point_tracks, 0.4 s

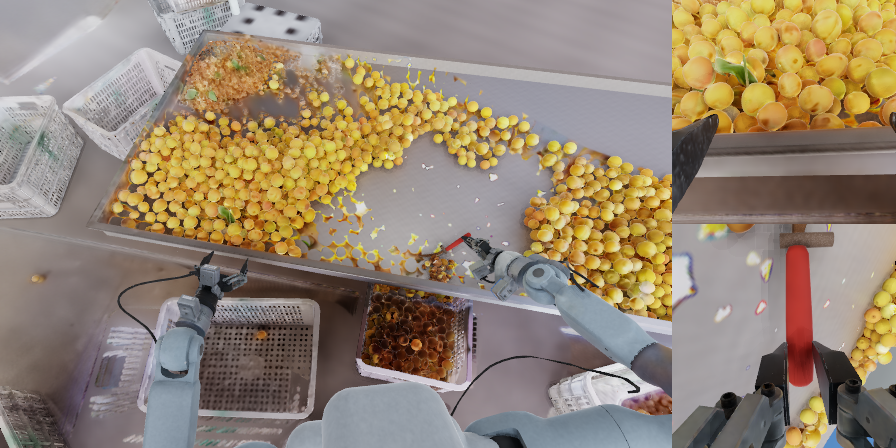R 401 49 1174, -36 -34 87, -61 -62 -49, 17. L -298 87 1073, 19 -67 72, 98 18 -9, 101. Camera 1492, -1 -50 -87
0: (493.2, 255.9, 1.069)
1: (467.9, 243.5, 1.183)
2: (462.7, 236.3, 1.165)
10: (212.9, 288.4, 0.987)
11: (251.5, 258.9, 1.067)
12: (210.6, 250.8, 1.079)

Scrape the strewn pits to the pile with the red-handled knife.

0: (492.3, 249.6, 1.062)
1: (465.6, 236.3, 1.172)
2: (462.7, 232.3, 1.162)
